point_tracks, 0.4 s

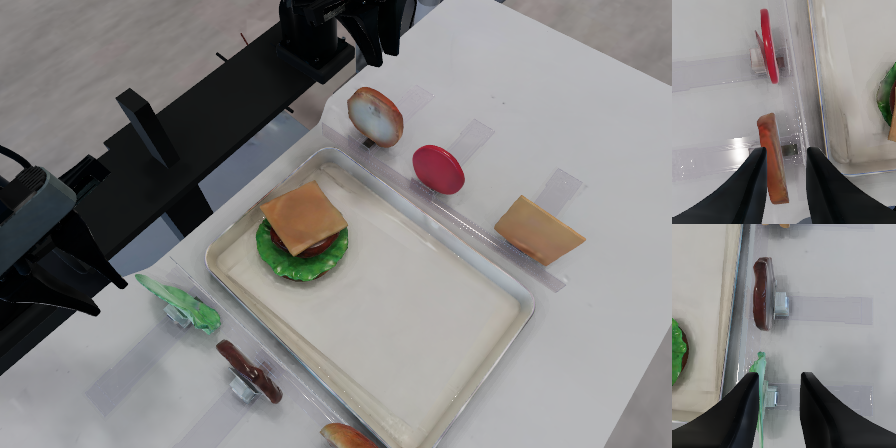R -196 53 358, 43 61 66, -61 74 -28, 20. L 53 -201 503, 28 70 65, -75 58 -30, 20. Camera 544, -2 -46 -89
0: (-53.9, 192.3, 0.279)
1: (114.7, 270.3, 0.364)
2: (76.9, 308.7, 0.352)
10: (355.7, -70.0, 0.425)
11: (369.1, 57.4, 0.497)
12: (394.3, 41.3, 0.509)

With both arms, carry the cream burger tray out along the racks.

0: (62.3, 165.7, 0.306)
1: (183.6, 247.7, 0.396)
2: (149.2, 281.0, 0.382)
10: (348.0, -16.5, 0.414)
11: (359.9, 101.5, 0.496)
12: (384.7, 82.9, 0.507)
